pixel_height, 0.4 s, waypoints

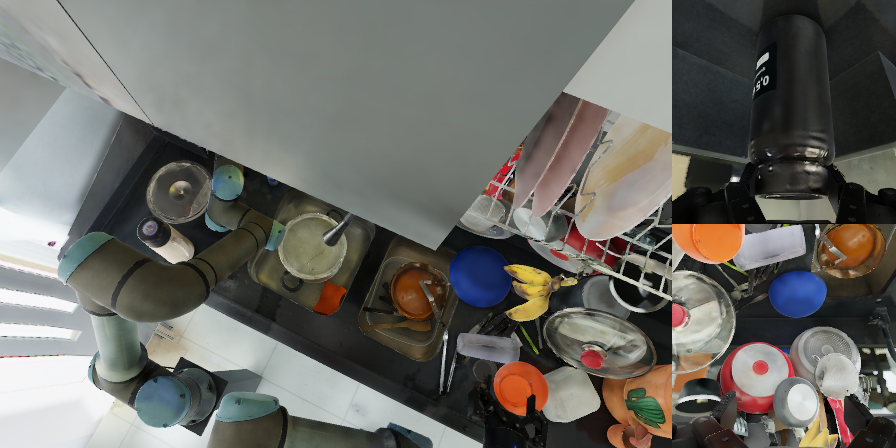R 351 955 -46, 35 55 75, -90 -1 43, 87. L -318 1201 669, -16 57 81, -98 1 -20, 57. Camera 1358, 0 95 30, 100 0 0

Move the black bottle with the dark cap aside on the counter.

L231132155499500501530
